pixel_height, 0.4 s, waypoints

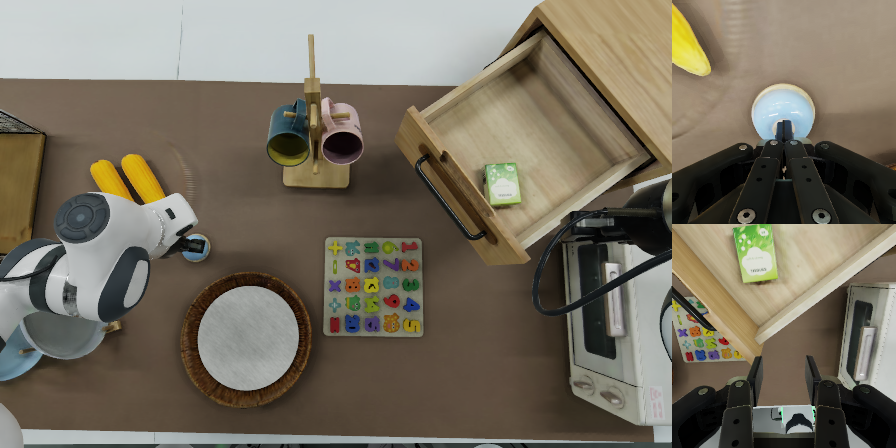R 330 482 56, 1 100 -1, 100 -1 -5, 40. L -329 805 70, 0 100 -2, 99 0 -17, 0. Camera 859, 0 99 15, 100 0 0

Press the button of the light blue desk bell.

R584236377500500500499 L189247049502500500500
